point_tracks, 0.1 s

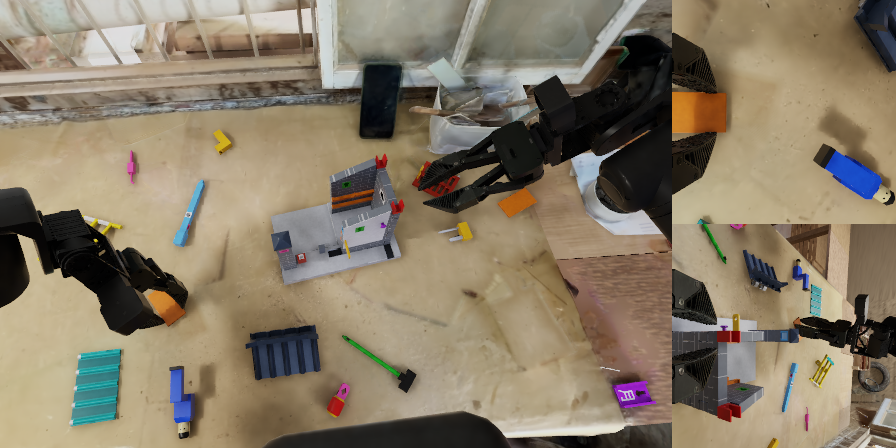R 145 -46 598, -85 38 36, -24 -89 39, 24. L -308 164 700, 17 57 81, -75 61 -26, 38. Camera 718, 0 -40 -91
0: (503.3, 161.4, 0.554)
1: (431.7, 206.9, 0.589)
2: (422.6, 183.3, 0.606)
10: (131.3, 283.8, 0.603)
11: (157.2, 322.4, 0.692)
12: (184.0, 301.7, 0.707)

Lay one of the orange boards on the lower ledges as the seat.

0: (503.3, 161.5, 0.554)
1: (431.7, 206.9, 0.589)
2: (422.6, 183.2, 0.606)
10: (127.4, 282.8, 0.594)
11: (157.4, 319.5, 0.685)
12: (178.0, 303.7, 0.696)
